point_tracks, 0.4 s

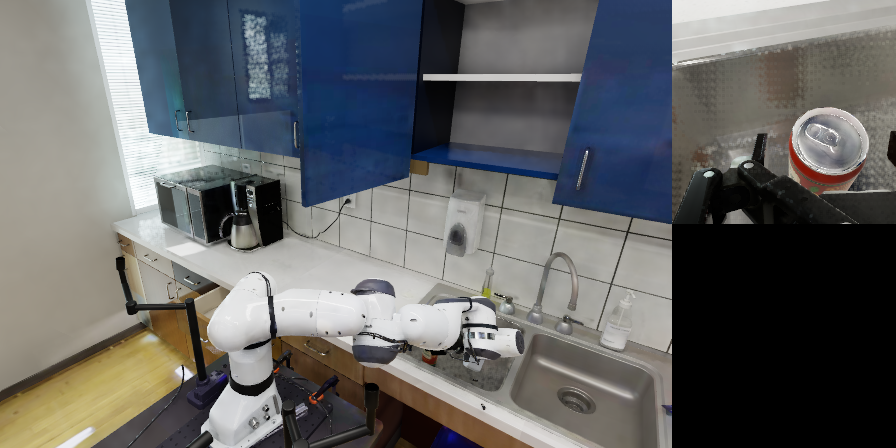R 359 441 1368, -55 26 79, 76 -23 60, 87. Camera 1080, 0 -93 -37
0: (459.1, 342.8, 1.272)
1: (423.8, 349.0, 1.335)
2: (441.3, 336.9, 1.400)

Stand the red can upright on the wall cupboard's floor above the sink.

0: (454.5, 346.3, 1.292)
1: (420.3, 351.2, 1.359)
2: (437.6, 339.4, 1.420)
